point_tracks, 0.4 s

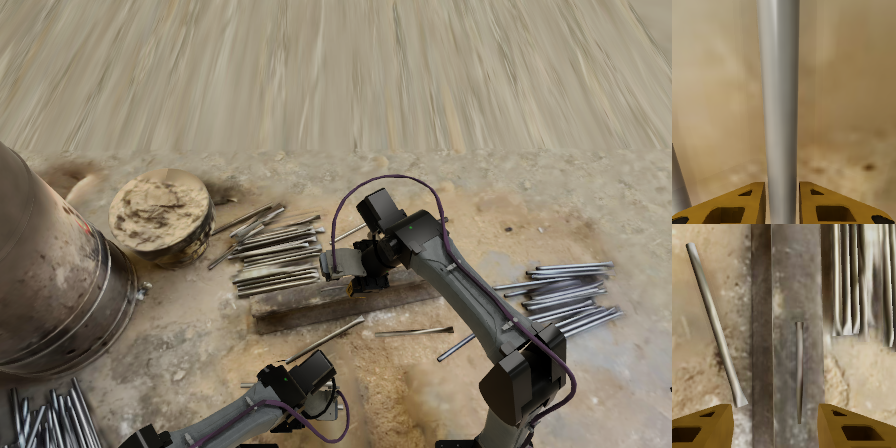R 26 115 795, -50 46 73, -20 -89 42, 33. L -96 395 833, -3 50 86, 1 86 -50, 10. Camera 937, 1 -50 -87
0: (383.4, 256.6, 0.707)
1: (351.5, 292.1, 0.784)
2: (346.1, 267.6, 0.806)
10: (286.8, 401.3, 0.729)
11: (291.0, 414.9, 0.825)
12: (291.7, 399.6, 0.840)

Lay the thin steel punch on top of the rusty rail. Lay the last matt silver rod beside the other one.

0: (383.1, 256.6, 0.708)
1: (351.4, 292.4, 0.785)
2: (346.0, 267.6, 0.808)
10: (286.9, 401.4, 0.729)
11: (291.0, 422.0, 0.818)
12: (292.2, 393.2, 0.847)
